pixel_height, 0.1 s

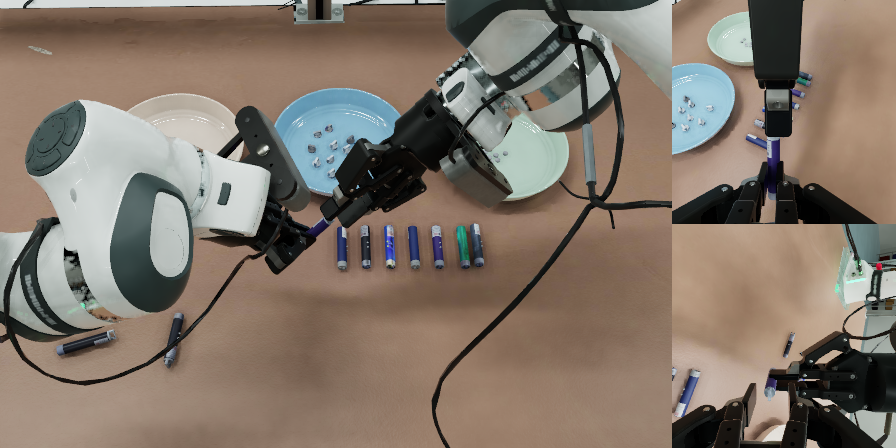R 10 709 488, -72 60 -35, -54 -80 -26, 35. L -35 737 473, 55 80 26, 43 0 -90, 12. Camera 854, 1 83 55, 100 -1 0

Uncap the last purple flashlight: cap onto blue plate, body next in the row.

R336213142500500499501 L300238117500499501488
